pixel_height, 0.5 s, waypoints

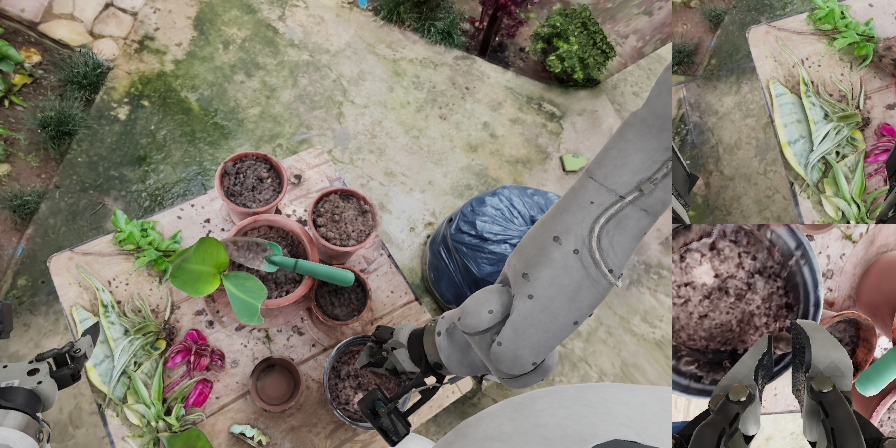R 165 740 146, -47 88 3, -69 -39 61, 11. L -273 661 148, -18 58 80, 97 -1 22, 121. Camera 890, 14 89 44, 99 -15 0

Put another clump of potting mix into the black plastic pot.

R353375110500502504494
